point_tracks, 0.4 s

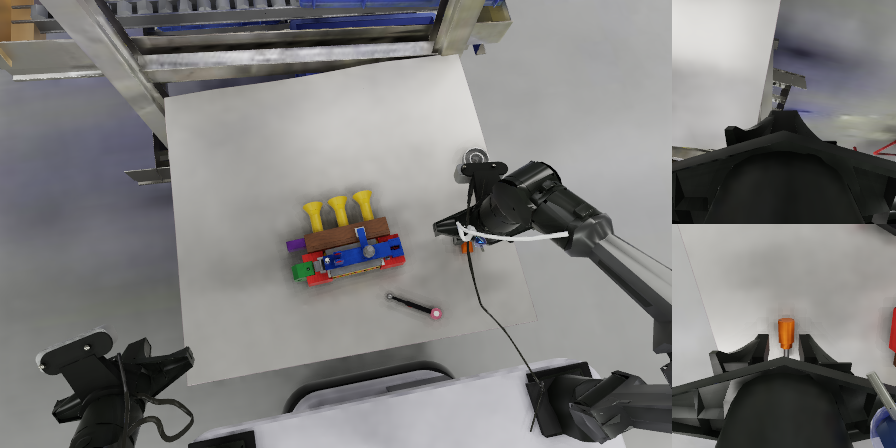R 234 24 743, -1 29 96, -100 6 -3, 32. L -264 169 574, -23 -27 93, -92 37 -11, 0. Camera 750, 1 -27 -96
0: (497.1, 216.0, 0.628)
1: (486.2, 236.8, 0.744)
2: (456.4, 238.6, 0.742)
10: (115.6, 412.6, 0.462)
11: (131.1, 354.1, 0.573)
12: (145.7, 348.0, 0.575)

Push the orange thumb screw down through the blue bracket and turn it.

0: (491.6, 217.9, 0.644)
1: (481.7, 237.7, 0.760)
2: (452.5, 239.8, 0.758)
